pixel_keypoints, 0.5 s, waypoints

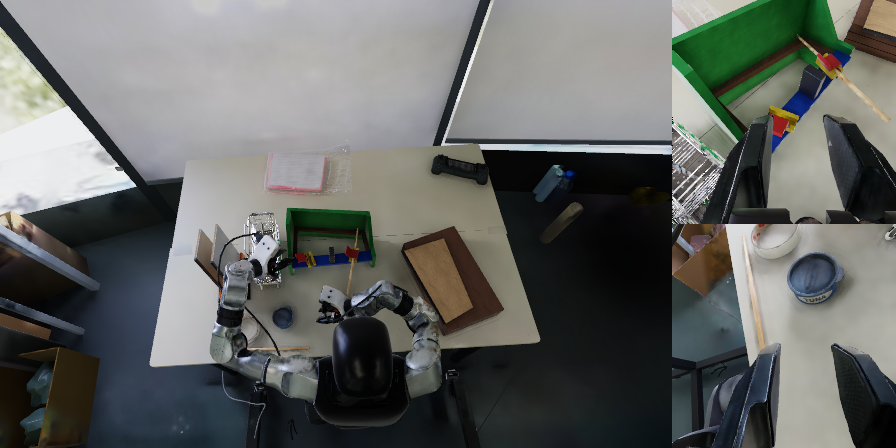R -44 268 1069, -76 33 55, 22 -68 70, 29. L -136 88 1031, 65 -24 72, 69 59 -42, 31. Camera 1175, -2 -49 -87

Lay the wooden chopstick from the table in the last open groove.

R503651505473676511476648509 L414567494454551497438532497
